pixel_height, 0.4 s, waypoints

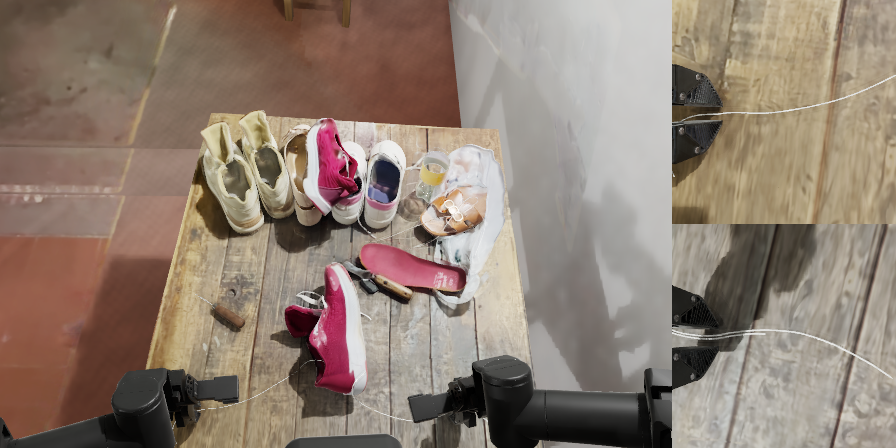R 262 1180 187, 0 100 1, -20 -1 98, 17. L -294 1180 180, 0 100 0, 10 0 -99, 15. Camera 1195, 1 88 47, 100 -1 0

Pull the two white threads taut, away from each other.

R453407013500500500499 L194410013500500500499
